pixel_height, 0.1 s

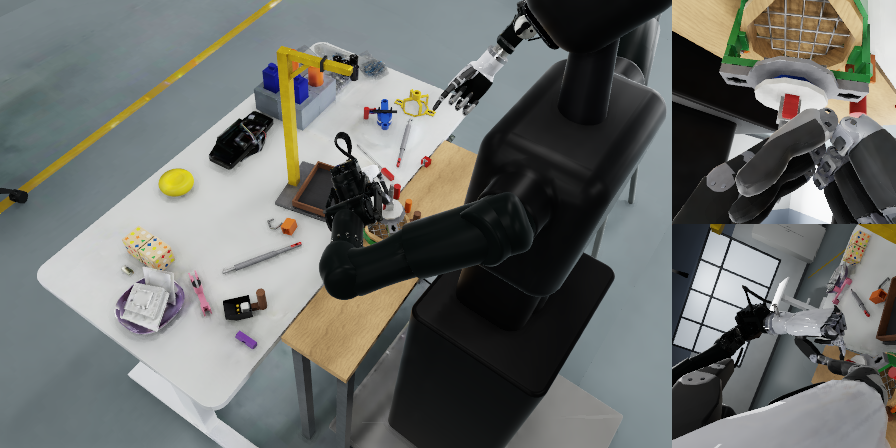R 254 861 1062, -79 4 -61, -21 92 34, 75, tips -14 98 193, -13 194 199, -26 128 150, -48 134 143, -69 139 137. L 131 1013 890, 79 61 3, -16 15 98, 19, tips 57 135 191, 60 177 200, 60 135 146, 80 139 136, 101 145 128. Camera 1143, 0 78 62, 100 0 0

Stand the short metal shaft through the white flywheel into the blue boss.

R442100282500500500503t500501500i500500500 L390197130500488500506t500501500i500499500
